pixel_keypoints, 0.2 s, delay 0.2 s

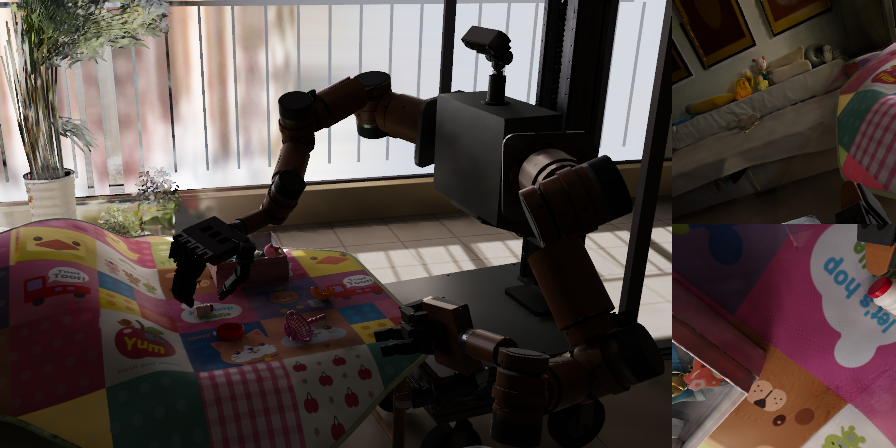R -321 175 1828, -9 95 31, 95 -2 32, 71, tips -94 -69 153, -118 -143 155, -93 -161 152, -37 -90 43, -19 -109 35. L 103 282 1393, -85 49 -17, -47 -58 67, 151, tips -95 46 167, -184 208 114, -159 232 111, -37 91 42, -19 109 34. Camera 843, 0 -94 -34

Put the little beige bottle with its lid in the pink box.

R373548503354617504388614502t501500500i500500500m501501500r500500500l500500500 Lt501500500i500500500m500500500r500500499l500500500
